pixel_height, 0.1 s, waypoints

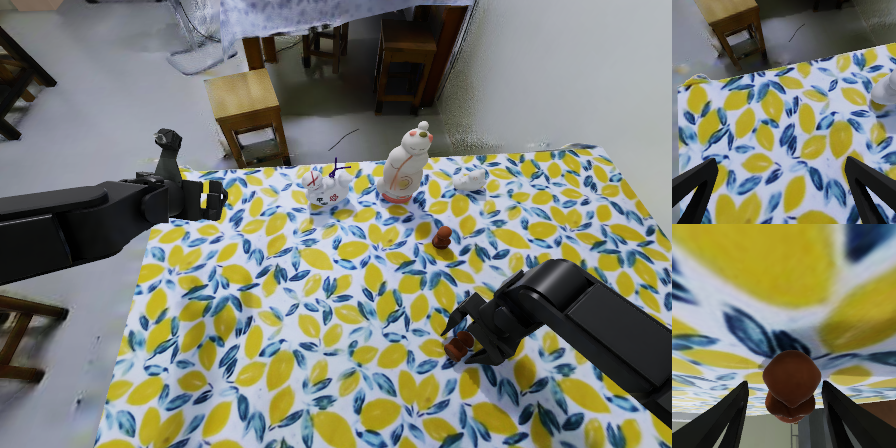R 231 598 87, -43 85 -30, 61 3 -79, 57. L -258 460 337, 11 74 66, 99 -1 -16, 96. Base. Camera 622, 0 86 50, 100 0 0

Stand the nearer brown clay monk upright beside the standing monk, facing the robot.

R458346023500500500499 L200193161500502499501 B500500500
